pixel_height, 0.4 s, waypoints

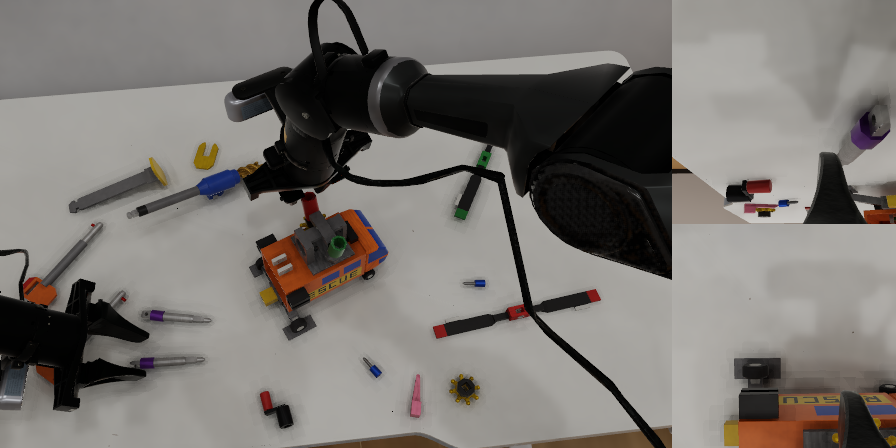R -39 581 399, -13 97 21, 87 1 49, 28. L -240 684 230, 68 73 5, -9 1 100, 40. Camera 718, 0 86 51, 100 0 0

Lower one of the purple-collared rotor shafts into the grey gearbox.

R303187137500500500499 L138358023501500500501
